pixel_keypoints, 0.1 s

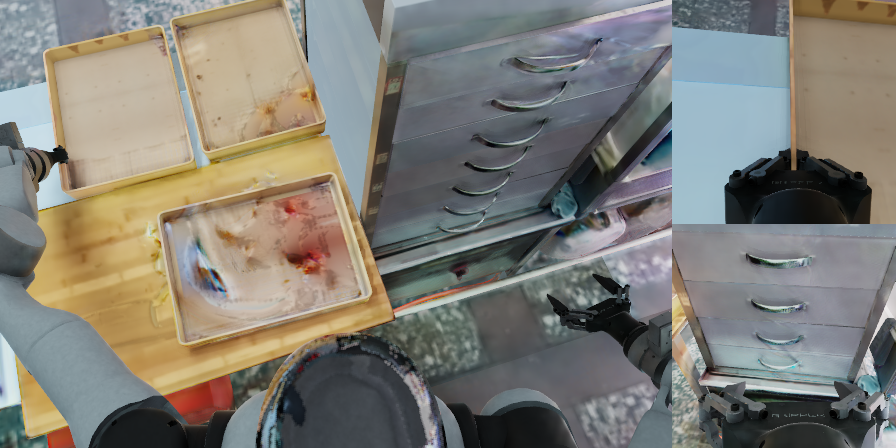R 455 117 1125, -34 -46 82, 92 -36 17, 102. L -638 -165 1357, -8 -24 97, 96 -29 0, 6. Camera 1232, 1 -37 -93

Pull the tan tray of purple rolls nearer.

L208404497234393498225397498
